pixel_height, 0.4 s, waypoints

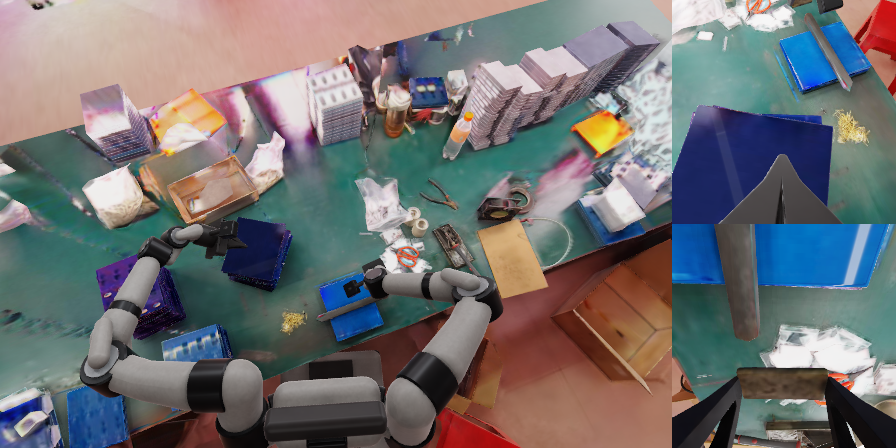R 146 1240 313, 21 97 9, -38 0 93, 53. L -262 1045 365, 74 67 -2, -3 0 -100, 0. Camera 1354, 0 92 38, 100 0 0

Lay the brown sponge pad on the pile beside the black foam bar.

R354284099499501502495 L243246308
